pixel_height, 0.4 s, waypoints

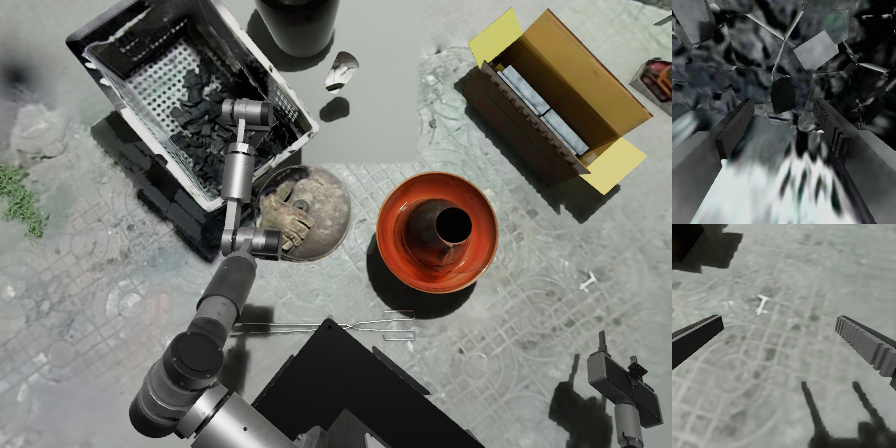R 729 1043 -199, 45 69 56, 78 1 -63, 92. L -215 1115 347, 3 100 4, 57 -5 82, 51. Base. Camera 1238, 0 99 12, 100 0 0

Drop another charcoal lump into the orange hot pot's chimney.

R618348195500500500500 L262152094499500500501 B500500500
